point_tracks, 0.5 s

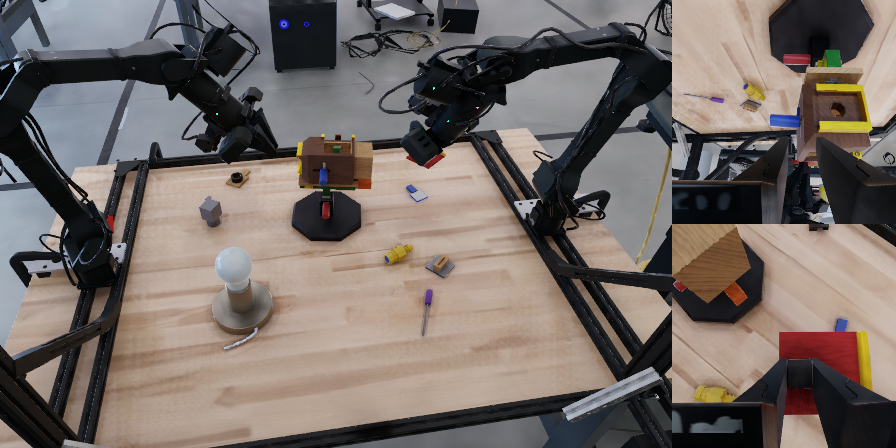R 173 -142 937, -36 42 83, 68 -49 54, 14. L -121 -147 893, 69 53 49, 1 -69 73, 17. Camera 726, 0 -73 -69
0: (457.2, 116.7, 0.837)
1: (417.6, 156.6, 0.927)
2: (427.4, 149.7, 0.946)
10: (221.7, 105.6, 0.834)
11: (273.5, 141.5, 0.907)
12: (271.3, 152.5, 0.880)

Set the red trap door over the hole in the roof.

0: (449.3, 105.3, 0.826)
1: (410.8, 147.0, 0.917)
2: (416.0, 142.7, 0.928)
10: (221.7, 105.5, 0.834)
11: (273.5, 141.6, 0.907)
12: (271.3, 152.4, 0.880)
